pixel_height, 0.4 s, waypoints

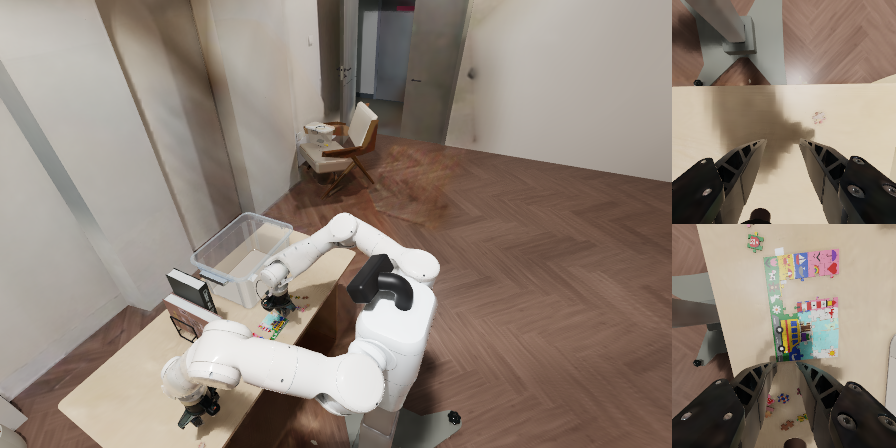R -223 1113 824, 0 100 1, -82 0 57, 28. L -409 1097 432, 0 100 0, -47 0 -88, 39. Camera 1169, 0 61 79, 100 0 0

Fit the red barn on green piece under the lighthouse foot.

R267350019499521500501 L207414072500500500501
